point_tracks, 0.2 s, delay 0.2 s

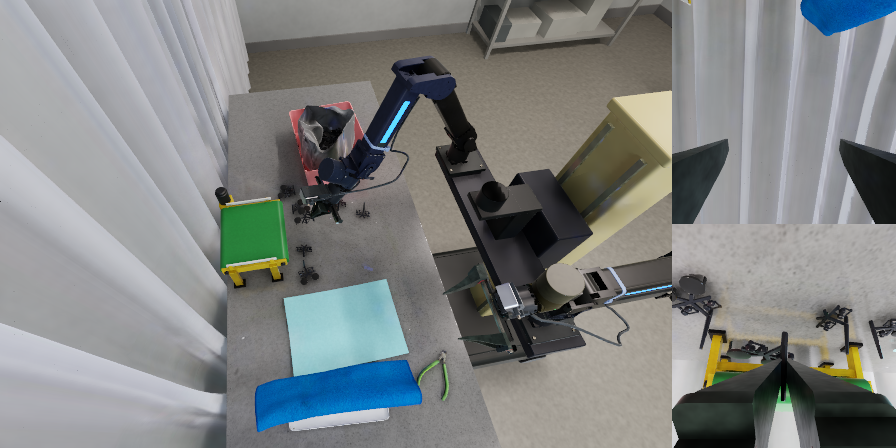R -68 -27 1021, -60 61 52, 37 79 -50, 4. L 233 175 652, -98 20 -1, 18 87 -45, 86. Camera 934, 0 -54 -84
0: (337.5, 189.1, 0.959)
1: (312.2, 212.1, 1.027)
2: (314.9, 218.4, 1.015)
10: (516.6, 301.9, 0.653)
11: (466.0, 342.7, 0.629)
12: (447.2, 288.3, 0.676)

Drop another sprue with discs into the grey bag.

0: (344.2, 154.3, 0.898)
1: (316.9, 179.8, 0.970)
2: (318.6, 185.0, 0.959)
10: (516.6, 301.9, 0.653)
11: (465.9, 342.7, 0.629)
12: (447.1, 288.3, 0.676)
